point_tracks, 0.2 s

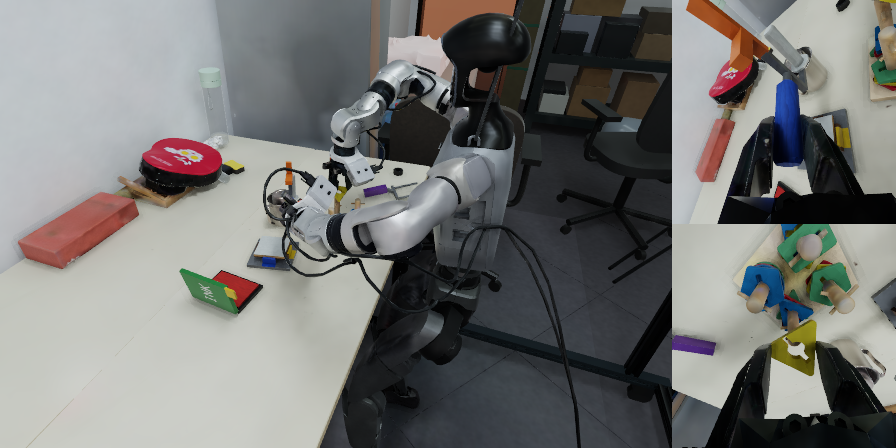R 12 -84 1016, -6 73 68, -83 34 -44, 35. L -99 -30 886, -32 -21 92, 70 61 38, 20. Camera 627, 0 -82 -57
0: (344.4, 146.4, 0.935)
1: (350.3, 185.8, 1.028)
2: (331.2, 192.7, 1.004)
10: (303.1, 221.0, 0.775)
11: (295.6, 215.4, 0.894)
12: (281.5, 203.6, 0.878)

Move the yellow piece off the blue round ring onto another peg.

0: (344.1, 148.0, 0.938)
1: (348.3, 187.8, 1.029)
2: (332.7, 193.5, 1.009)
10: (303.0, 221.2, 0.775)
11: (293.5, 213.7, 0.891)
12: (283.7, 205.5, 0.881)
